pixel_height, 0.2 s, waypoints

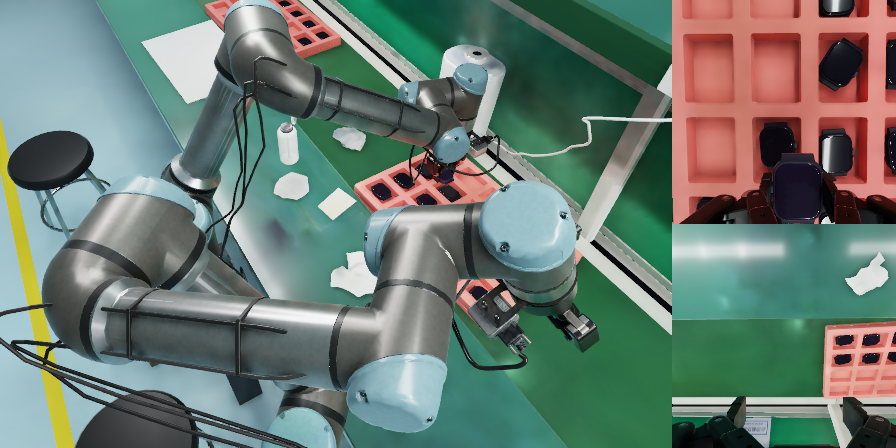R 294 594 331, 42 88 22, -49 2 87, 87. L 292 931 927, -2 100 3, -84 0 -55, 47. Camera 1011, 0 78 63, 100 0 0

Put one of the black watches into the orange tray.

L469193074498499498459
